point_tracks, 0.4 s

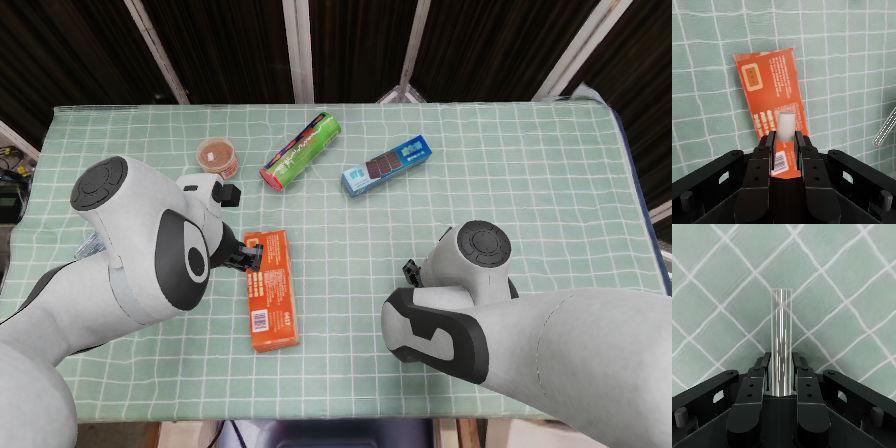R 179 141 830, -3 36 93, 76 62 -21, 19. L -156 69 713, 26 34 90, 96 -1 -28, 18. Camera 844, 2 -36 -93
0: (440.4, 280.2, 0.718)
1: (416.8, 287.5, 0.834)
2: (432.2, 300.0, 0.826)
10: (208.9, 243.2, 0.605)
11: (256.3, 264.1, 0.708)
12: (236.6, 263.8, 0.718)

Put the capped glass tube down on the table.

0: (447.7, 273.3, 0.676)
1: (425.9, 285.6, 0.790)
2: (434.2, 292.5, 0.786)
10: (219.2, 240.5, 0.606)
11: (262.0, 261.9, 0.710)
12: (251.8, 261.6, 0.716)
